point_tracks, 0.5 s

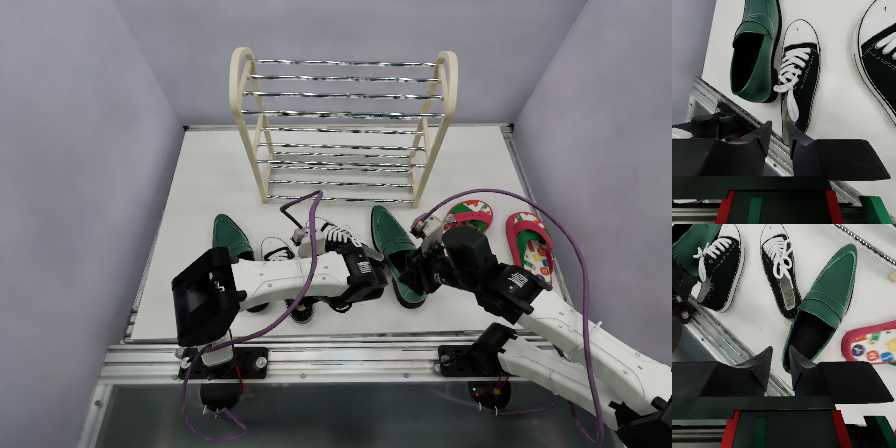R 162 114 767, -60 -9 80, 73 -46 50, 29. L -96 147 768, -58 -7 81, 80 -21 56, 24. Camera 855, 0 -50 -86
0: (452.5, 286.1, 0.671)
1: (399.9, 279.5, 0.755)
2: (413.2, 268.2, 0.779)
10: (323.0, 301.1, 0.670)
11: (302.5, 284.9, 0.780)
12: (285.7, 291.0, 0.755)

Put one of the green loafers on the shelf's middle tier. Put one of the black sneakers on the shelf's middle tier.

0: (445.3, 294.2, 0.710)
1: (396.1, 286.7, 0.794)
2: (408.8, 275.9, 0.818)
10: (319.5, 312.2, 0.703)
11: (299.8, 295.4, 0.812)
12: (284.0, 301.5, 0.788)
